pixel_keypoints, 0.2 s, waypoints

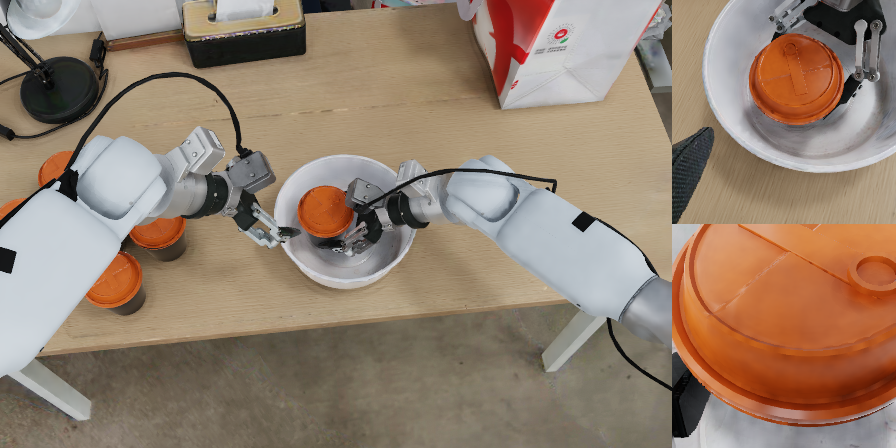R -16 1 1083, -75 14 64, 21 -88 43, 77. L -76 -27 953, 57 7 82, 47 79 -39, 97. Camera 1004, 0 -45 -89

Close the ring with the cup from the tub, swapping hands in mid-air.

R547484498485536500496466497 L393459499467521497433426499
